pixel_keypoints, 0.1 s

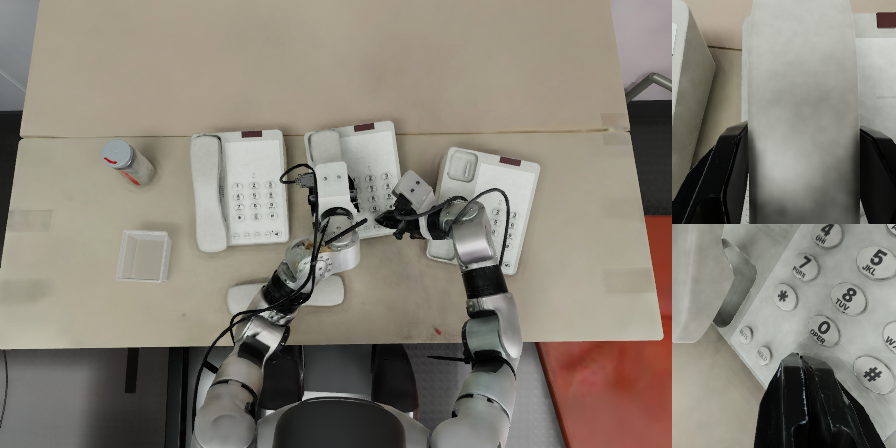R 83 -9 853, -75 -5 67, 53 -65 54, 0. L -11 -81 817, -10 -67 74, 99 -12 2, 45. Camera 863, 0 -22 -97

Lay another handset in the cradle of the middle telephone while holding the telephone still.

R606499506546499509551488509 L501498500498428499488431500
